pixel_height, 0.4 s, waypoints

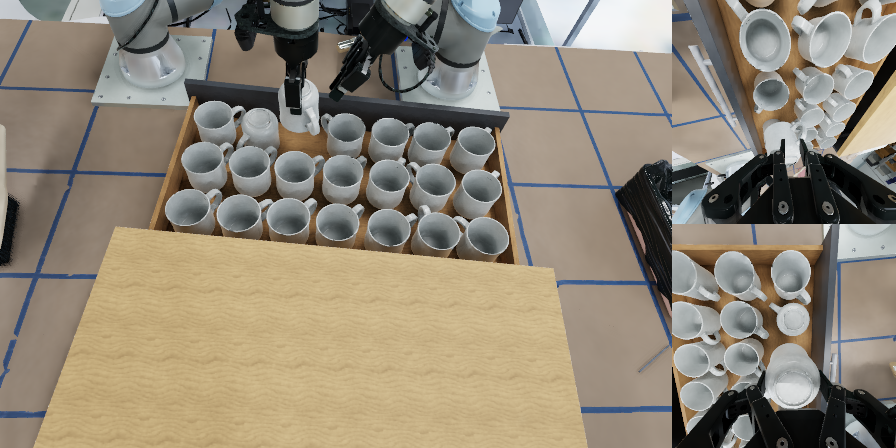R -30 613 626, 3 100 1, 8 -1 100, 76. L 42 579 614, -51 85 -17, -7 -24 -97, 26. Camera 795, 6 87 49, 100 -7 0

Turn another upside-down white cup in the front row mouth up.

R280088222504462453460 L327085242511478525499
